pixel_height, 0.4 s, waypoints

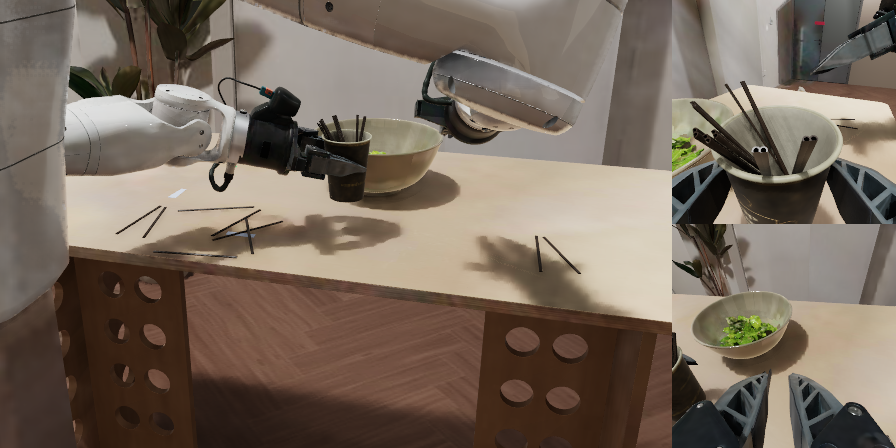R 168 294 1042, -5 48 88, 100 8 1, 15. L 22 346 1071, 95 25 15, 16 0 -99, 63. Camera 450, 0 38 92, 100 0 0

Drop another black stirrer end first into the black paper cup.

R490164116476507499501 L350163104500499500493
